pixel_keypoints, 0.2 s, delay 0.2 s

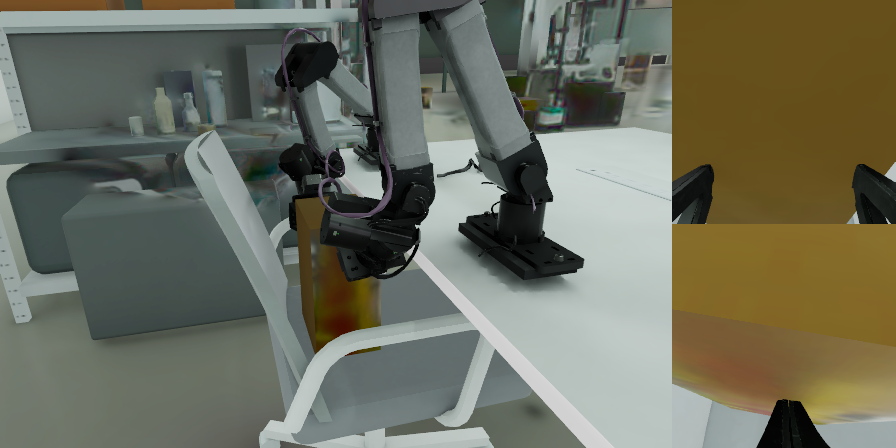R 33 71 801, -27 32 91, 92 -20 35, 0. L -29 11 980, 22 62 -75, -97 11 -20, 72. Camera 302, -3 -93 -36

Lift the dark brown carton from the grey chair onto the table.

R540526508511540513521537512 L477451482467496471510492479
